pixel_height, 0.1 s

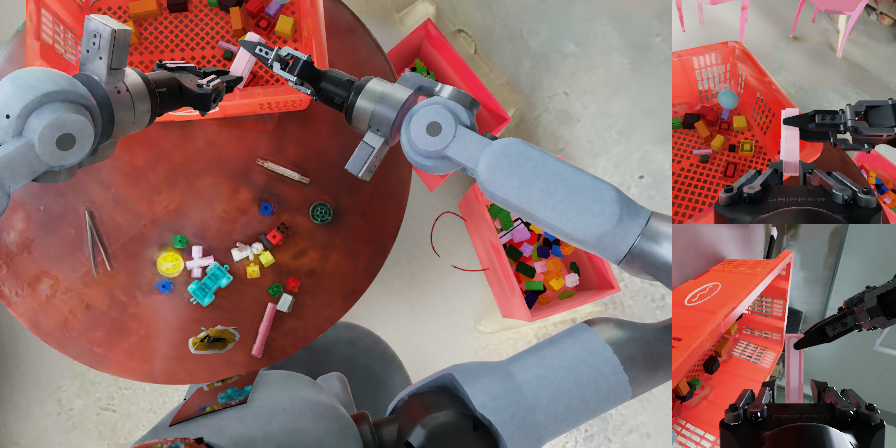R -118 733 382, -84 21 51, -30 -95 -11, 37. L -143 735 344, 47 73 49, 84 -21 -51, 18. Camera 1561, 0 98 18, 100 0 0

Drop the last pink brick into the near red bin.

R251050828500500500463 L233077826500500500482
